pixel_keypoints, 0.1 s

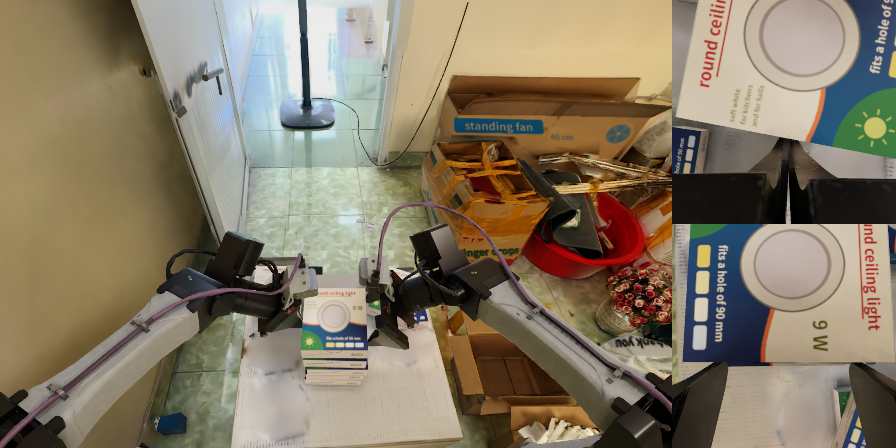R 67 185 685, -83 37 42, 1 -74 68, 86. L -71 191 693, 77 33 54, 17 71 -68, 0. Camera 835, 2 -66 -75

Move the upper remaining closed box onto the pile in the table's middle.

R587613522532677521528598517 L415620511473641503472626501
